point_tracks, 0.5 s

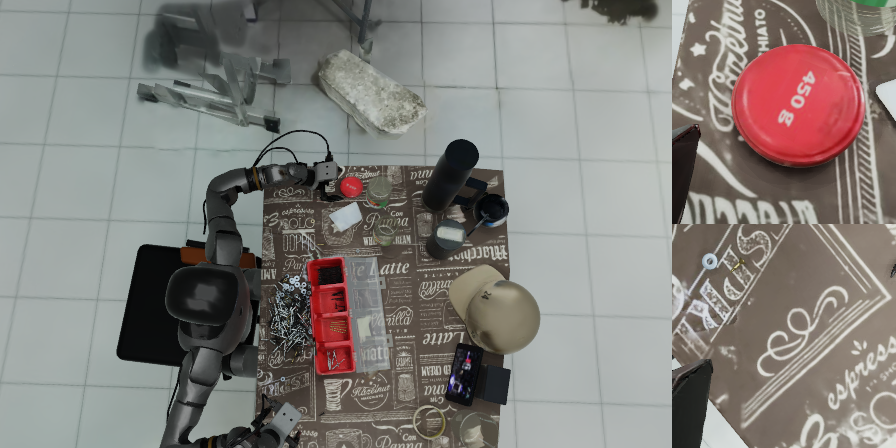R -127 483 1277, 21 -4 98, 78 61 -15, 82. L 11 -115 1506, 79 12 60, 5 97 -25, 81. Camera 1476, -1 -25 -97
0: (267.4, 442.8, 1.160)
1: (268.4, 407.2, 1.285)
2: (300.1, 434.9, 1.270)
10: (305.5, 177.2, 1.433)
11: (340.6, 200.9, 1.493)
12: (338.7, 167.9, 1.518)

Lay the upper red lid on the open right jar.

0: (267.3, 442.7, 1.160)
1: (268.4, 407.1, 1.285)
2: (300.1, 434.7, 1.270)
10: (314.5, 186.7, 1.452)
11: (351.7, 202.6, 1.516)
12: (342.6, 170.8, 1.540)
